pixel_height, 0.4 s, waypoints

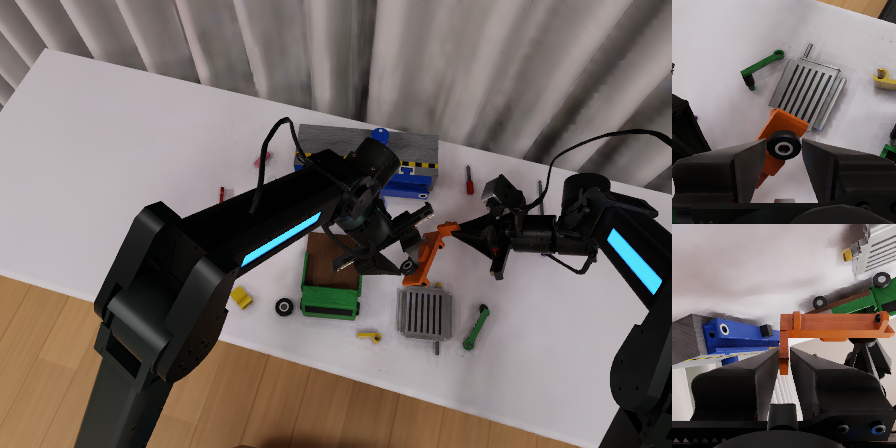R 205 676 272, -81 53 25, -43 -27 -86, 8. L 113 668 212, 58 77 -26, -80 49 -33, 30. Camera 763, 0 92 39, 100 0 0

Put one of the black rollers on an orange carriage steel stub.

R460232086500500500492 L409269089500501501470
